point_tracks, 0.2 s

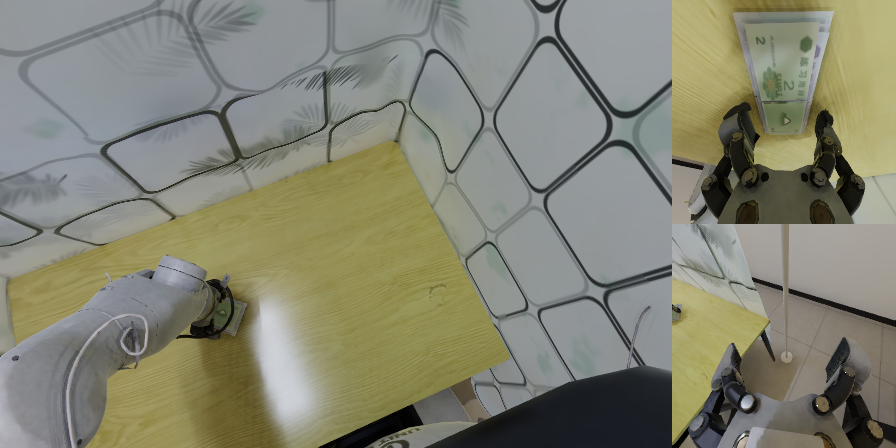R 445 -211 720, -74 -48 47, 63 -73 27, 120. L -258 190 881, 0 33 94, 29 -91 31, 83. Camera 912, 0 -34 -94
0: (662.9, 130.0, 0.663)
1: (568.0, 131.4, 0.701)
2: (604.9, 80.2, 0.738)
10: (199.3, 303.4, 0.768)
11: (225.9, 288.6, 0.897)
12: (207.9, 335.0, 0.865)

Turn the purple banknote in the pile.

10: (199.4, 303.4, 0.768)
11: (223.3, 296.3, 0.892)
12: (211.2, 327.6, 0.870)
